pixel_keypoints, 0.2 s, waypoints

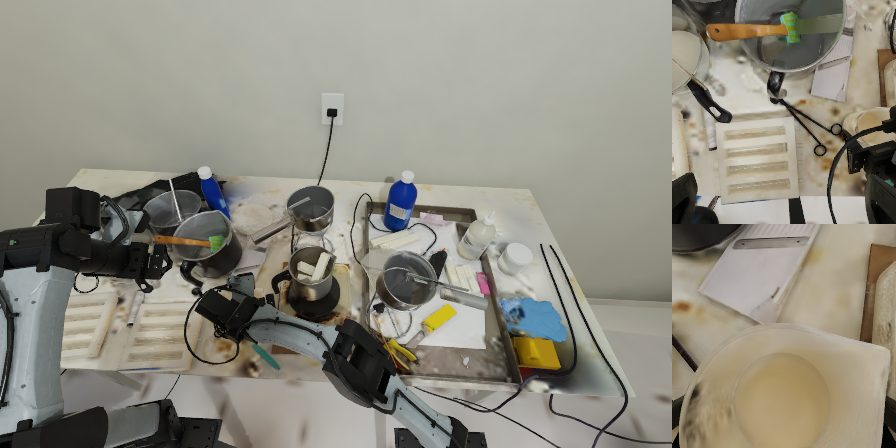R -235 226 850, -15 3 99, 97 -17 15, 96. L -404 82 652, 1 20 98, 100 4 -2, 98. Camera 869, 2 -64 -77

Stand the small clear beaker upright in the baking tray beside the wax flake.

R410639500402628504430618496
